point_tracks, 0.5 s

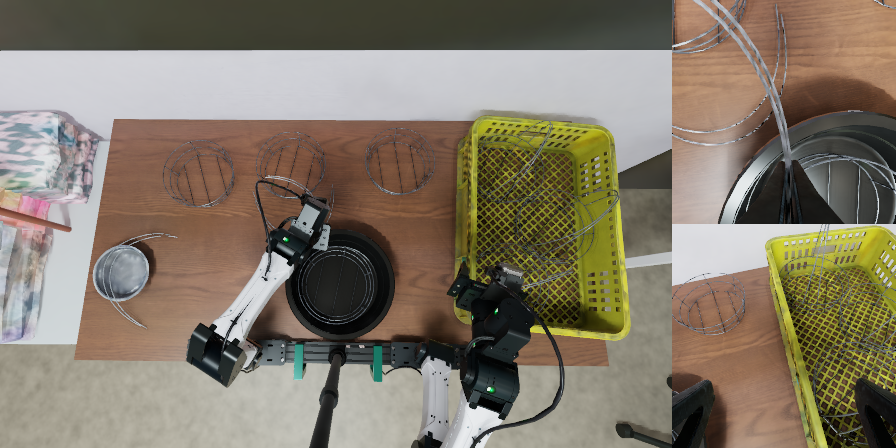R 322 108 754, 25 -64 73, 95 29 -8, 90. L -52 15 957, 19 -14 97, 97 18 -16, 3. Camera 1102, -1 -22 -98
0: (487.2, 319.5, 0.667)
1: (458.9, 265.7, 0.759)
2: (508.7, 281.1, 0.750)
10: (305.5, 237.1, 0.840)
11: (321.3, 230.2, 0.955)
12: (313.4, 228.7, 0.959)

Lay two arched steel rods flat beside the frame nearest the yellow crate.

0: (487.2, 319.4, 0.667)
1: (458.8, 265.6, 0.759)
2: (508.9, 281.0, 0.750)
10: (362.9, 228.5, 0.860)
11: (382.8, 230.6, 0.962)
12: (379.0, 224.7, 0.968)
